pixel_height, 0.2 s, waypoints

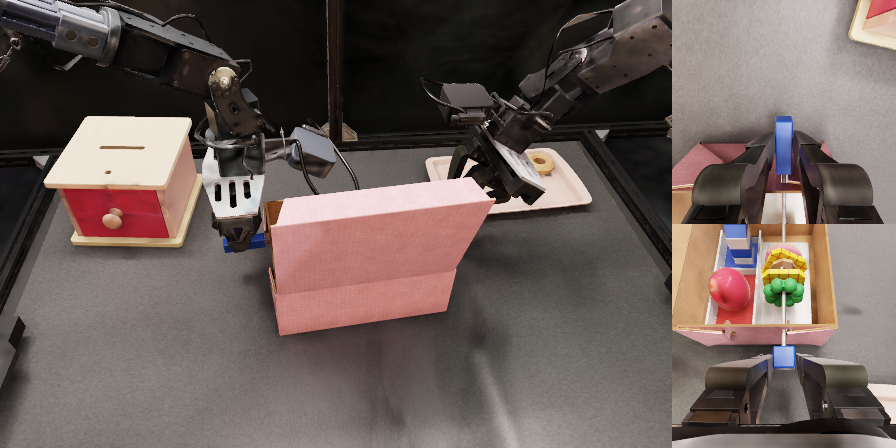R 146 459 516, -56 82 -11, -18 1 98, 20. L -117 467 469, 2 100 0, -18 0 98, 14. Camera 530, 0 69 73, 100 0 0

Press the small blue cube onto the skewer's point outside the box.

R448208072500500501480 L238239062500500500486
